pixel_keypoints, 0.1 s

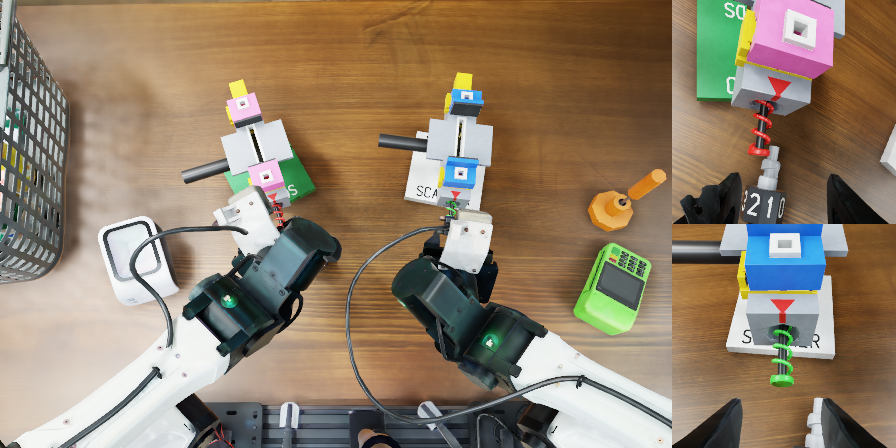R 167 23 814, 12 -60 79, 99 12 -6, 42. L -72 11 800, 2 -44 90, 85 -47 -25, 43. Camera 906, -1 -30 -95

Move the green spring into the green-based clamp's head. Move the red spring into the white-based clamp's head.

R619612500592520500639528500 L438585511463503511428528506
